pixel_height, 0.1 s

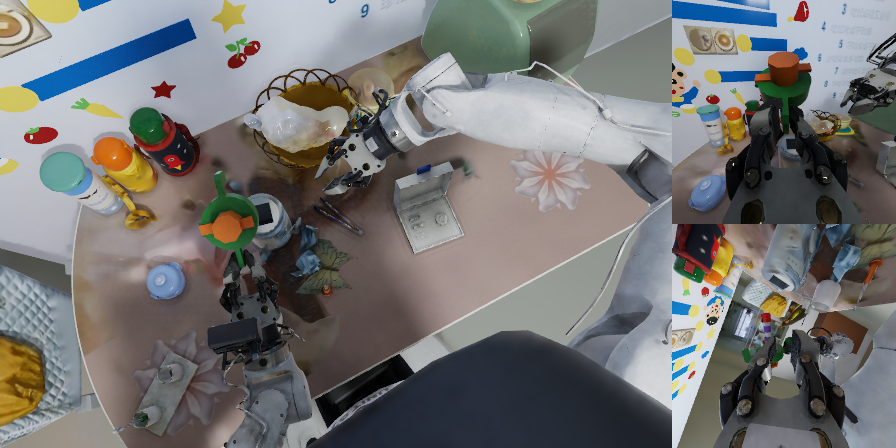R -22 673 256, -75 58 -32, 60 38 -70, 20. L -151 638 114, -23 -33 91, 97 -2 24, 8. Camera 914, 0 97 26, 100 0 0

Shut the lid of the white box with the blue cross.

R341177230499508491499 L244251276493499499492
